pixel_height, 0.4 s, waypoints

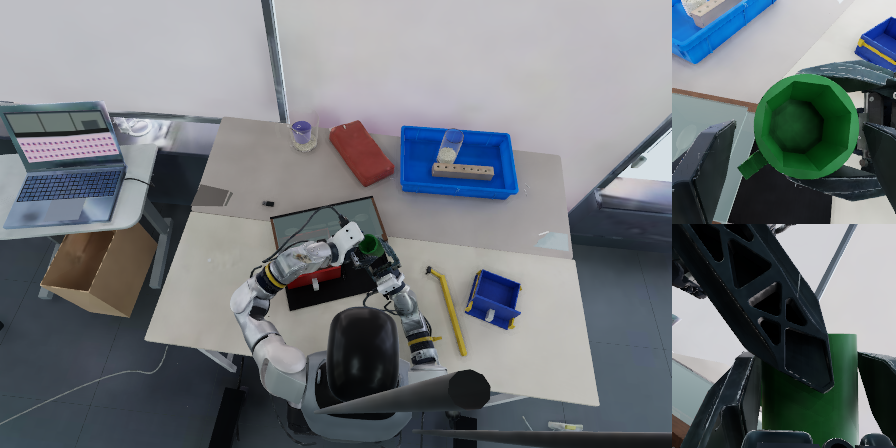R 96 903 424, -53 -46 71, 83 -45 33, 50. L 89 898 427, 79 46 40, 45 1 -90, 71. Camera 1093, 1 88 48, 100 -1 0

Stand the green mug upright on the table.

R371247190500500500490 L369245198501501499501
